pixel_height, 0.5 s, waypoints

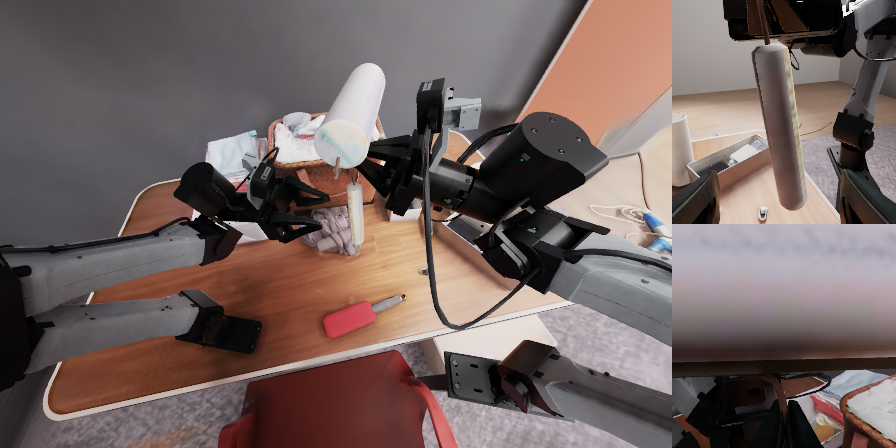R 9 187 248, -92 -19 35, 35 7 94, 4. L -56 299 247, 98 -8 -18, -18 -1 -98, 60. Camera 579, -7 81 58, 100 8 0

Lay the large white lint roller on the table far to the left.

R358144417510498506496 L318213277501502500499
